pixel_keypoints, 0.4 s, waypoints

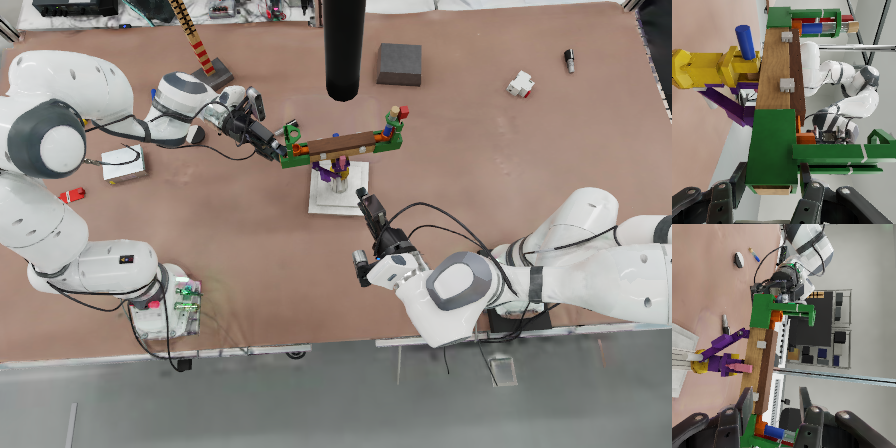R 60 -57 831, -41 -77 49, -16 -48 -87, 44. L -135 -175 966, 82 56 -10, 7 -28 -96, 48. Camera 1164, 0 -29 -96

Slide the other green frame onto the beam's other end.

R553525500528474503526449496 L411362500447387489450410509
